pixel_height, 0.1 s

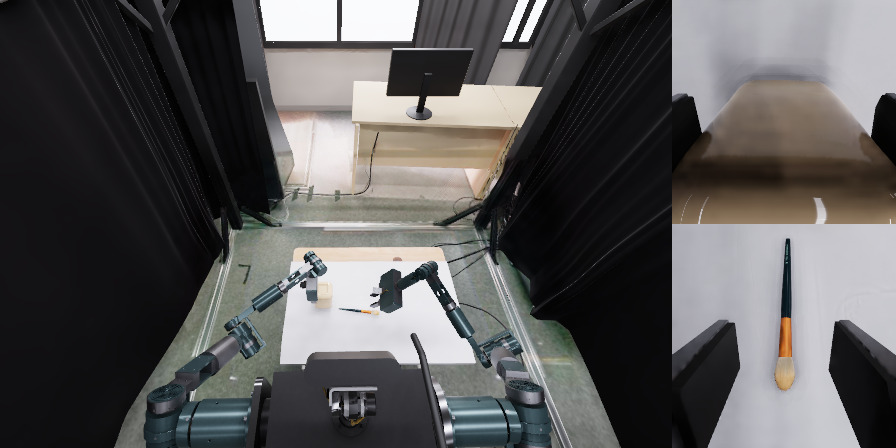R 167 1162 544, -50 87 5, 10 0 99, 41. L -89 1210 603, 1 100 -1, -2 1 100, 79. Camera 1317, 1 77 64, 100 -1 0

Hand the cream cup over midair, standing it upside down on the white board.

R374300156500500500499 L314293100500500500460
